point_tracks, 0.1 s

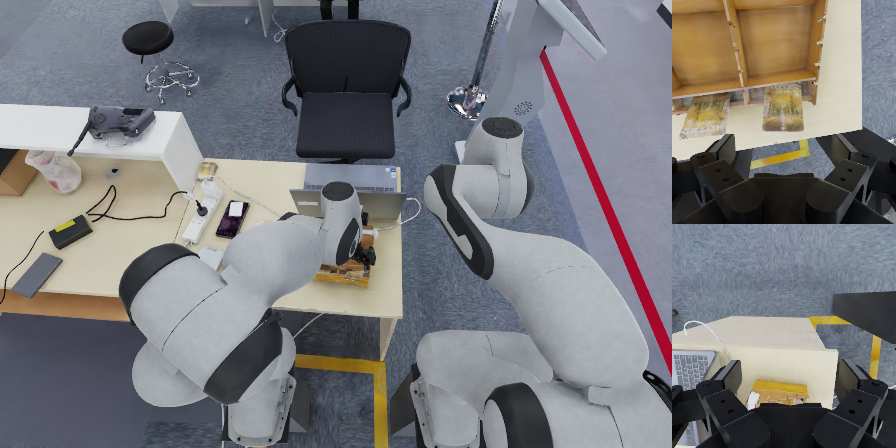R 302 -4 937, 3 51 86, -3 86 -51, 85. L 40 118 1067, 11 58 81, 97 12 -22, 85. Camera 1130, -2 -54 -84
0: (469.6, 194.6, 0.834)
1: (453.9, 204.8, 0.964)
2: (459.3, 240.8, 0.911)
10: (346.4, 242.6, 0.970)
11: (368.3, 268.0, 1.056)
12: (332.4, 262.7, 1.079)

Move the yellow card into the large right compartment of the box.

10: (347.4, 247.1, 0.990)
11: (365.5, 271.3, 1.077)
12: (336.6, 266.8, 1.096)
